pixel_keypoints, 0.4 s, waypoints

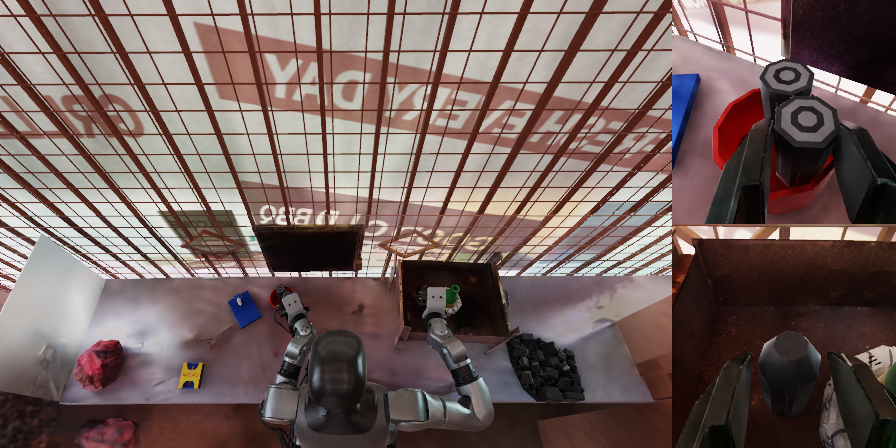R 279 207 1089, 4 -53 85, 100 3 -3, 41. L -162 242 1187, -44 -51 74, 88 -40 25, 31. Camera 1191, -2 -54 -84

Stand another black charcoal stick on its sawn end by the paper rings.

R604656450586608455603608455 L463637452453595453447600459
